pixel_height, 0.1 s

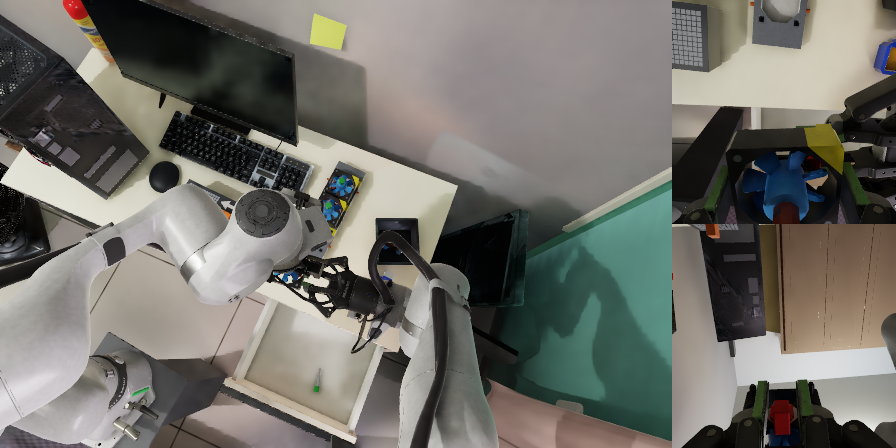R -69 912 160, -95 1 31, -31 0 -95, 20. L -90 868 171, 0 100 -1, 95 0 -31, 73. Camera 1147, 1 96 29, 100 -1 0

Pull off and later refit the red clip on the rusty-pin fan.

R301275239500499501498 L289266279500500500460
